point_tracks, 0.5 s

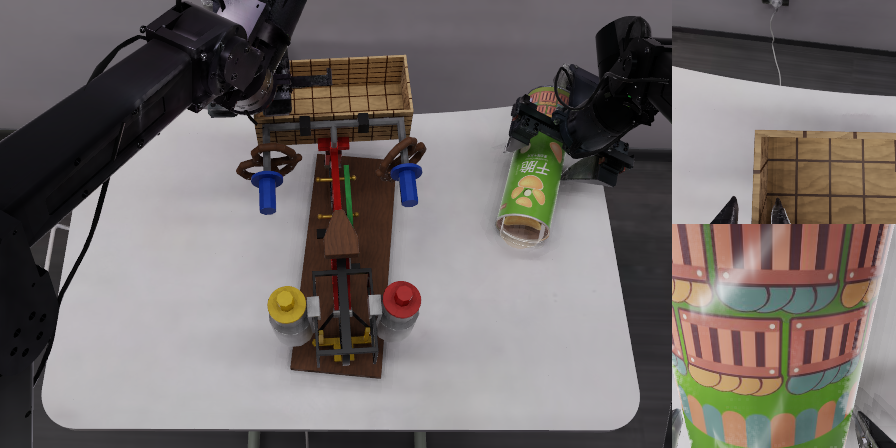R 268 -83 951, -33 30 90, 90 40 20, 86. L -91 -146 804, -2 -7 100, 100 -7 2, 17. Camera 866, 0 -42 -91
0: (597.5, 123.0, 0.843)
1: (504.1, 145.0, 0.940)
2: (571.7, 178.1, 0.961)
10: (243.1, 80.9, 0.685)
11: (271.2, 93.1, 0.805)
12: (238.0, 95.2, 0.804)

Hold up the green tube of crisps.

0: (597.3, 123.2, 0.843)
1: (517.5, 151.5, 0.945)
2: (558.6, 171.6, 0.957)
10: (243.1, 80.9, 0.685)
11: (271.4, 93.0, 0.805)
12: (237.7, 95.1, 0.804)
